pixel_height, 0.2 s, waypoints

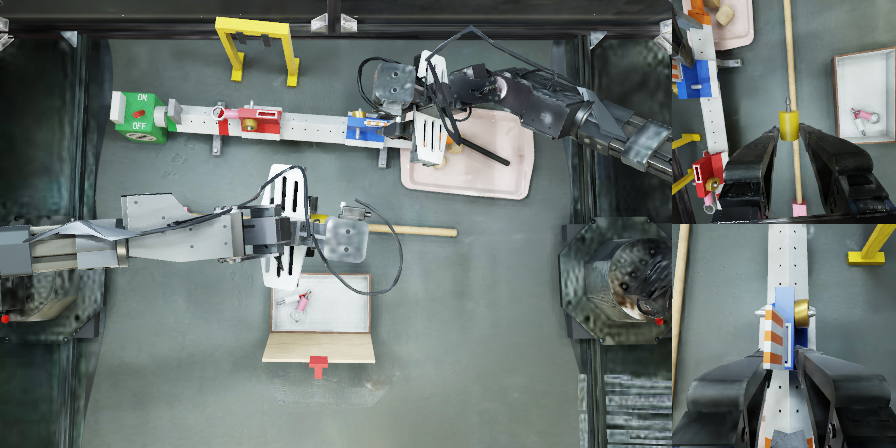R 78 784 232, -60 80 3, 7 2 100, 14. L -26 741 81, 37 92 15, -8 19 -98, 20. Camera 897, 1 99 10, 100 -1 0

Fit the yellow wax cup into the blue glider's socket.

R382125113500500500486 L306161176523500498480
